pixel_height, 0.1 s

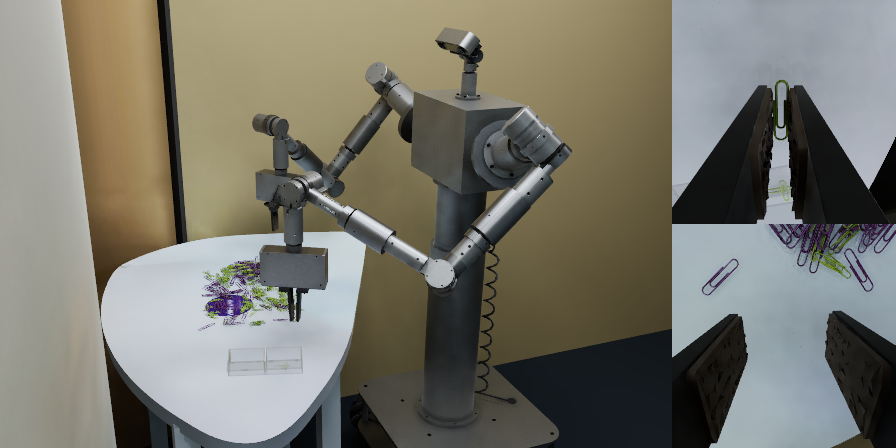R -157 731 1973, -1 100 0, -87 -1 50, 39. L -94 770 1499, 0 100 0, 99 0 -14, 7. Camera 839, 0 34 94, 100 0 0

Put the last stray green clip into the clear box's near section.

R282227108500500500501 L289328069500485501496
